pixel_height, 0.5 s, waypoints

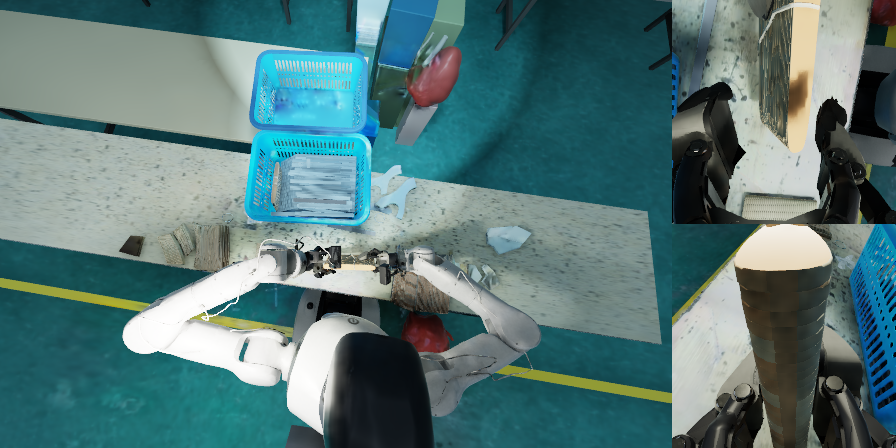R 94 861 4, -99 15 -2, -7 -33 94, 22. L -14 785 0, 67 74 1, 2 0 -100, 54. Camera 1013, 0 98 18, 100 0 0

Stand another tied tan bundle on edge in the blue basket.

R360261155461506500478 L335261226500500499501
